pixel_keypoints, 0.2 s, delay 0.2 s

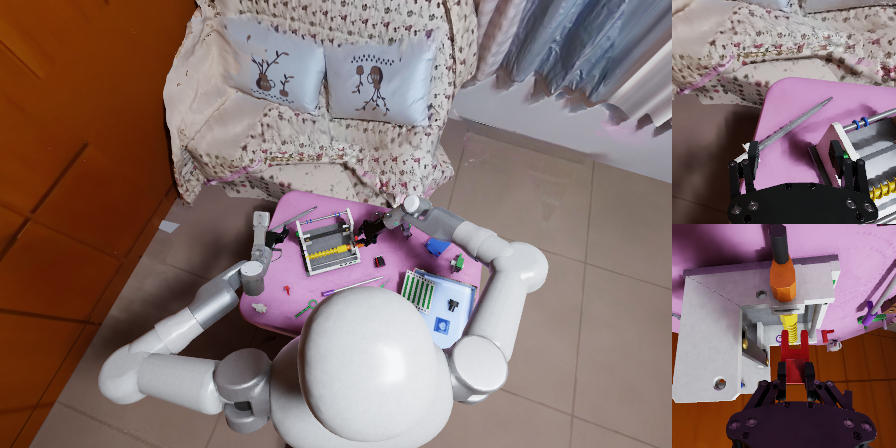R 82 51 1193, -68 43 60, 20 89 -42, 17. L -211 14 1122, 6 -54 84, 100 7 -3, 68. Camera 1262, -2 -37 -93

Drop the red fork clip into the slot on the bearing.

R546499510521517506522525513 L430538500452508500423505500
